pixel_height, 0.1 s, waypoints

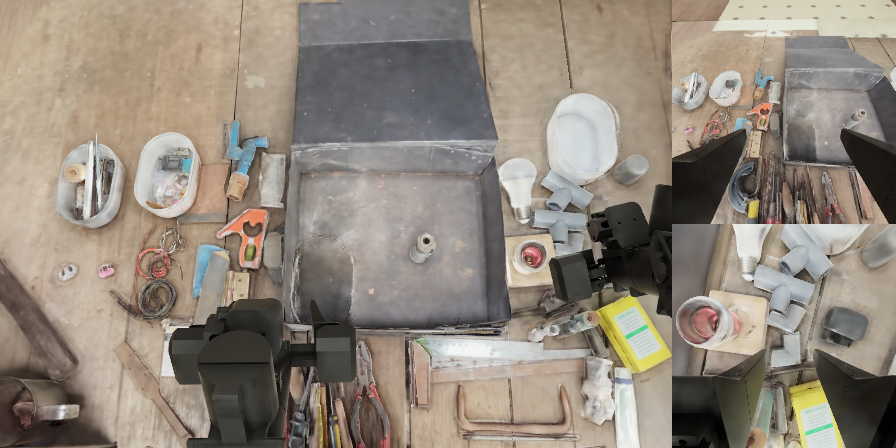R 350 808 182, -4 95 31, 98 -3 21, 43. L -102 617 87, -2 66 75, 100 1 1, 86. Camera 895, -5 96 29, 100 5 0

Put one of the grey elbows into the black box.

R603264074486489505499 L273311278500500500500
